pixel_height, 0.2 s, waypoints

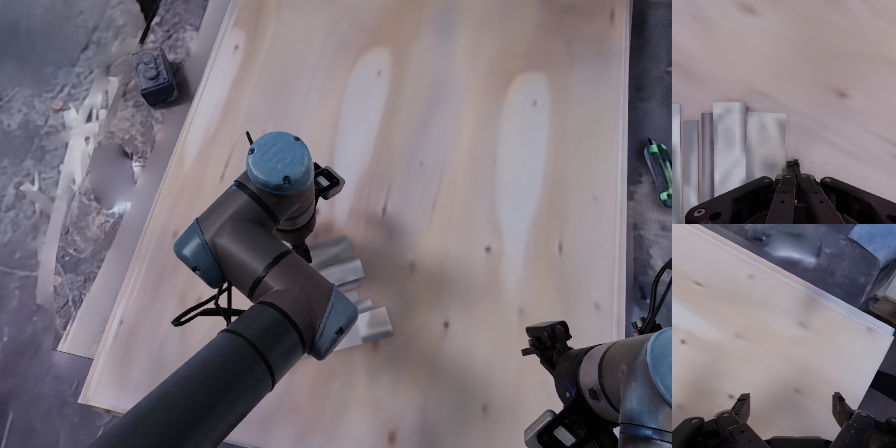R 274 667 15, -1 100 0, 27 0 -96, 87. L -67 803 259, 0 100 0, -27 0 96, 0. Camera 907, 0 94 34, 100 0 0

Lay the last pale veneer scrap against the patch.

R544387241500500500499 L301251107500498500500
